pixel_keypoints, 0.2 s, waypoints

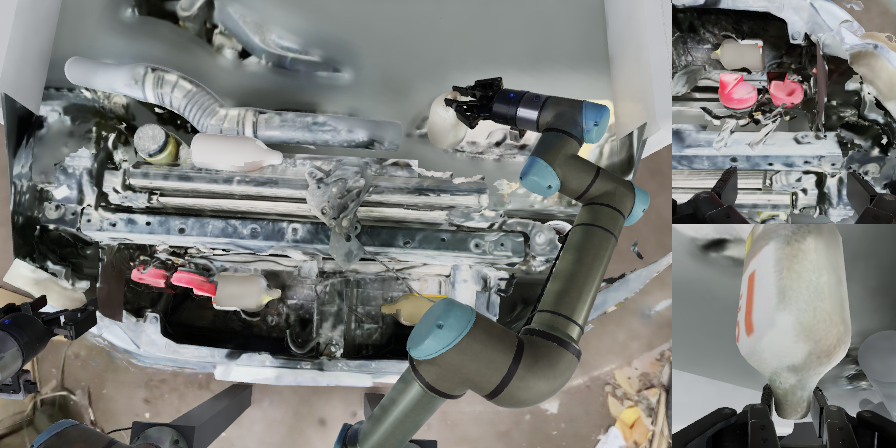R 272 -294 1048, -70 -34 63, -58 78 -22, 34. L -475 138 812, 4 -27 96, -100 -7 2, 88. Camera 1530, 0 -21 -98

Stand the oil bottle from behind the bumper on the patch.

R664320500618304496614312503
